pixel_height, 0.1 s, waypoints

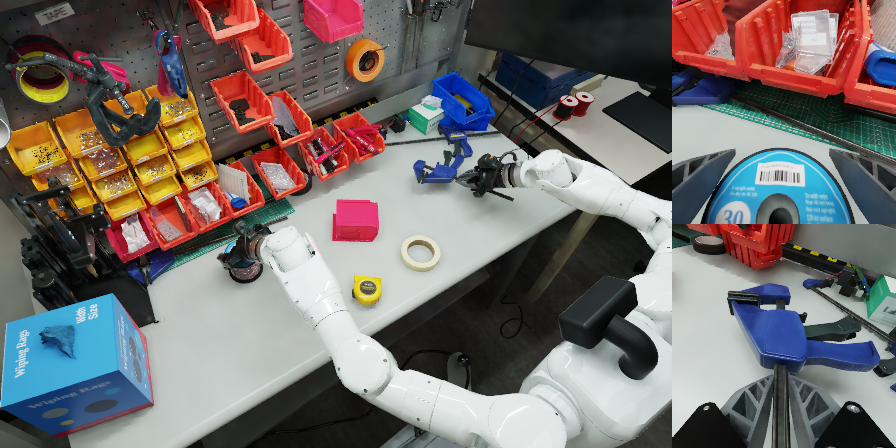R 404 1053 992, -65 60 46, 49 -14 86, 12. L -270 1046 732, -61 61 50, 63 0 78, 81. Camera 1125, 1 79 61, 100 -1 0

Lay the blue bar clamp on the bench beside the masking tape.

R464186063501501499488 L237249079500500500499
